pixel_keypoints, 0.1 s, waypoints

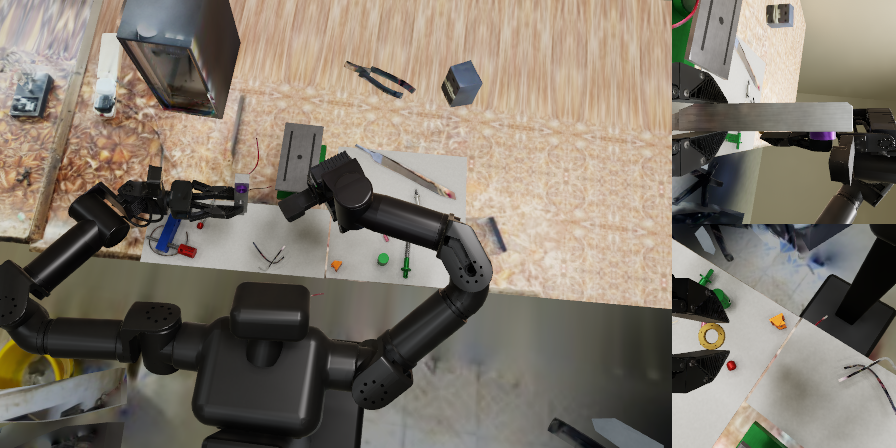R 13 -3 1310, 10 42 90, -45 -79 41, 28. L -238 -51 1279, 99 5 16, 2 92 -39, 26. Camera 1445, 0 -28 -96

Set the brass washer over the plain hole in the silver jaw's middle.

R497464493506499498503490489 L353465502403475505404464496
